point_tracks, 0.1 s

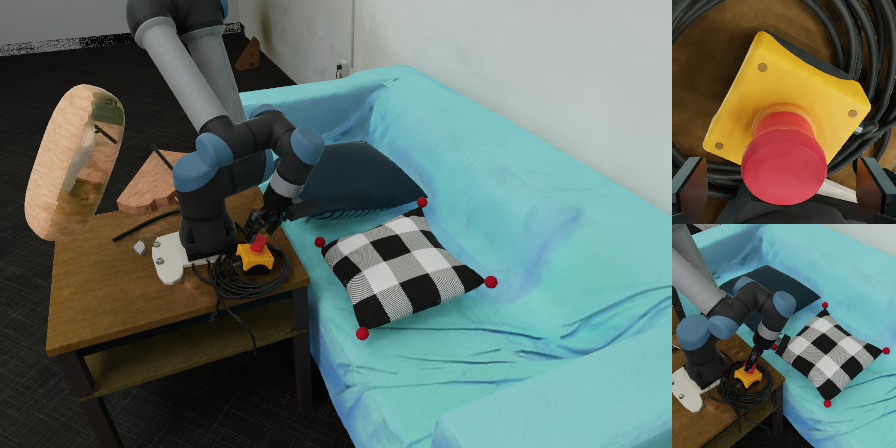R -188 27 1207, -45 71 54, -55 25 -79, 69. Camera 932, 0 -82 -58
0: (279.1, 199.0, 1.143)
1: (272.3, 230.0, 1.243)
2: (248.0, 239.6, 1.172)

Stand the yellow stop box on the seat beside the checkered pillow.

0: (277.9, 202.1, 1.148)
1: (271.1, 232.7, 1.248)
2: (246.8, 242.4, 1.177)
